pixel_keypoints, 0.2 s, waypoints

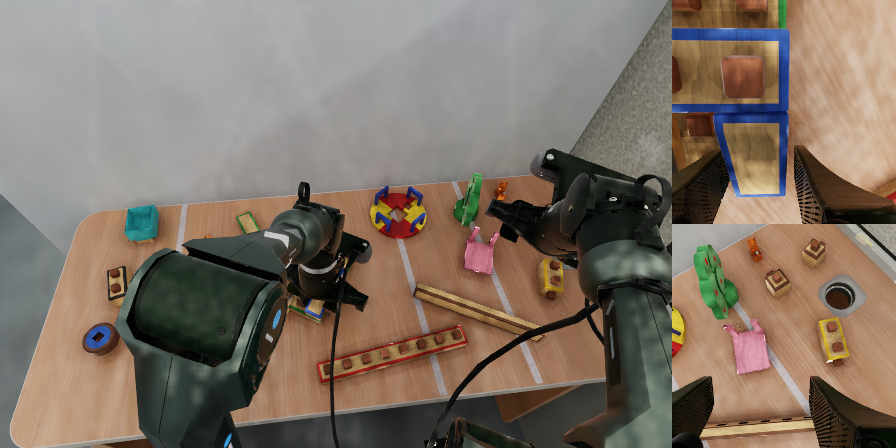R 289 20 563, 18 14 97, 89 41 -22, 60. L -30 139 678, -2 63 77, 90 35 -26, 40. Camera 657, 0 -60 -80

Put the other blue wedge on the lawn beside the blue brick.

R686487562624490543674535559 L483553478501623481467601483
